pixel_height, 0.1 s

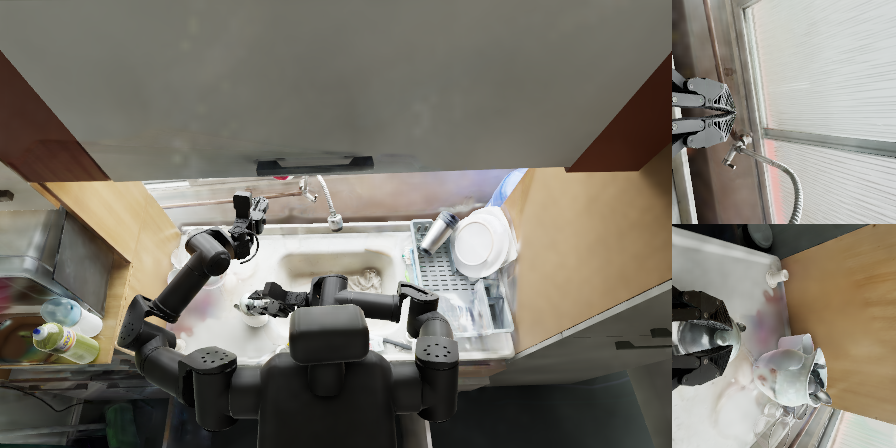R -274 1317 423, -82 53 19, 22 -1 97, 20. L -235 1140 721, 10 47 88, 99 -1 -10, 0. Camera 1561, 1 88 48, 100 -1 0

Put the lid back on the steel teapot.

R251303238499500500488 L261200421
